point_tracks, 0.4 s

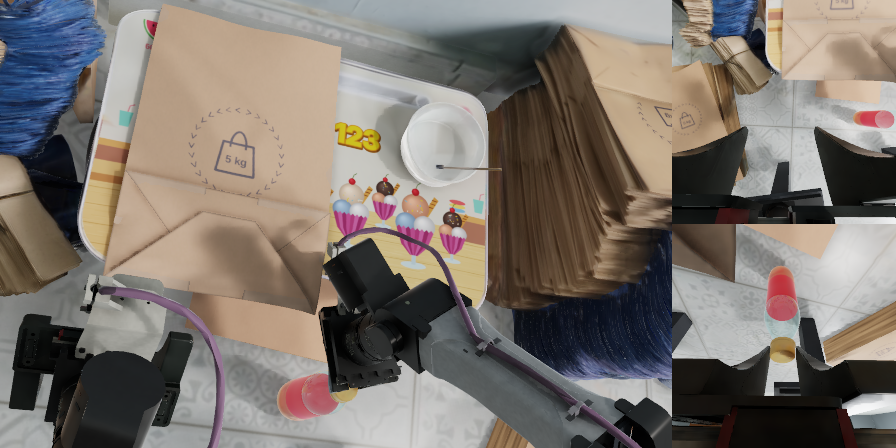R 12 202 889, -31 31 90, 94 -6 34, 34. L -229 124 661, -20 -53 82, 92 18 35, 87. Camera 1104, 33 -27 -90
0: (378.8, 369.3, 0.781)
1: (325.4, 382.9, 0.880)
2: (364.2, 377.2, 0.898)
10: (86.8, 452.8, 0.563)
11: (154.8, 358.8, 0.680)
12: (39.4, 345.5, 0.643)

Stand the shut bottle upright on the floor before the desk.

0: (376.9, 370.3, 0.782)
1: (335.1, 382.6, 0.886)
2: (349.4, 380.6, 0.893)
10: (98.0, 453.3, 0.557)
11: (183.4, 368.9, 0.673)
12: (74.5, 336.8, 0.647)
